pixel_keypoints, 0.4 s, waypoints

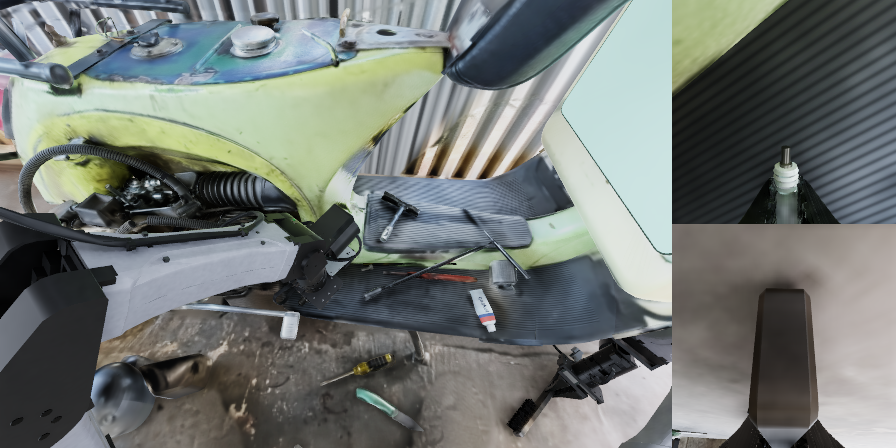R 565 440 713, -50 72 48, 59 69 -42, 11. L -43 134 576, 2 41 91, 75 60 -29, 11. Camera 553, 0 -61 -79

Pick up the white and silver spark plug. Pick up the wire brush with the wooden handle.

R765718478715744476723755482 L474572485483598490477590485
